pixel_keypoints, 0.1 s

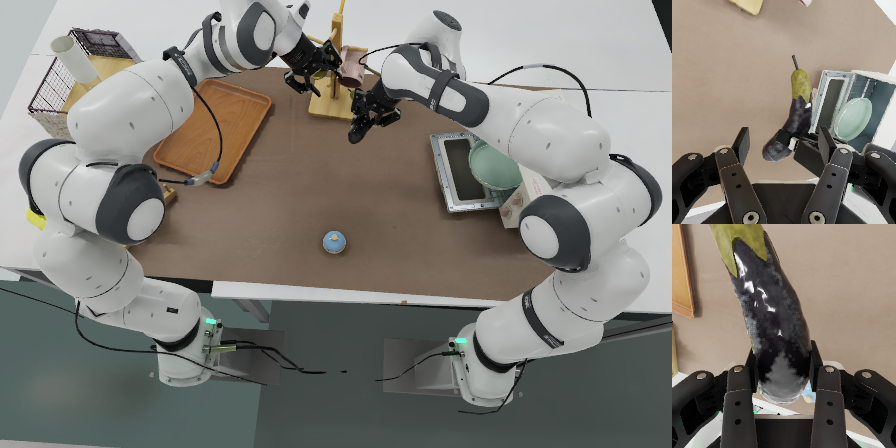R 68 -269 1050, -46 40 79, 88 33 35, 40. L -17 -353 991, 54 31 78, 81 -45 -38, 68. Camera 1077, 2 -40 -92

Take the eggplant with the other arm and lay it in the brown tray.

R545301494515343496521348484 L467247501508277500484306498
